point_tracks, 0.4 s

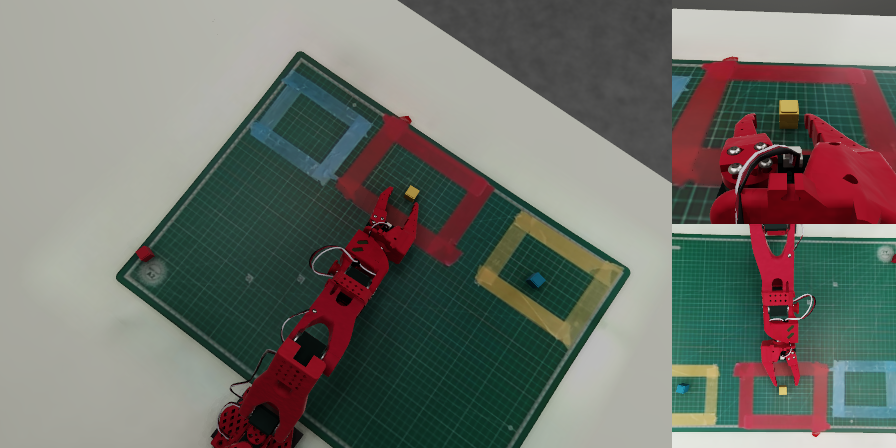R 97 -32 743, 51 -67 54, 83 54 -12, 35. Camera 749, 0 -20 -98
0: (363.0, 260.2, 0.678)
1: (386.6, 191.6, 0.746)
2: (419.0, 211.9, 0.740)

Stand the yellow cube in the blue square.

0: (367.0, 251.6, 0.690)
1: (389.3, 184.5, 0.759)
2: (421.5, 204.3, 0.752)
